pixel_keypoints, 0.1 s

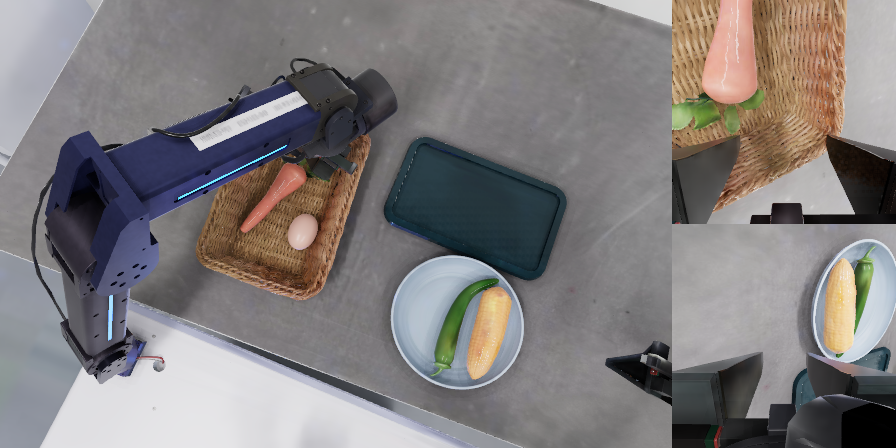R 367 185 631, -48 4 88, -81 -42 -42, 34. L -69 -128 736, -32 -13 94, -79 -51 -34, 62. Camera 776, -1 -24 -97

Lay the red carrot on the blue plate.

R878752500795723499773707502 L463370488428362504475415488
